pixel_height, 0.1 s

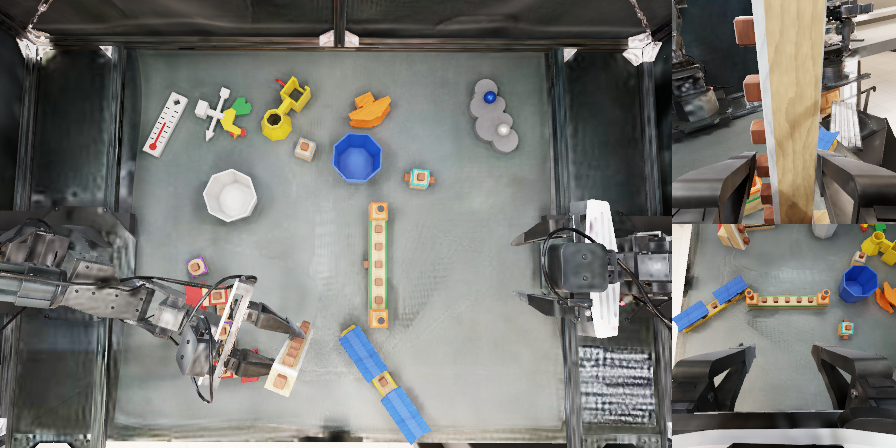R 244 591 1, -57 82 -1, 0 1 100, 55. L -58 660 -115, 92 17 -34, -37 14 -92, 42. Camera 864, 1 100 10, 100 -1 0

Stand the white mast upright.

R521268273500500500501 L284350162485502505487
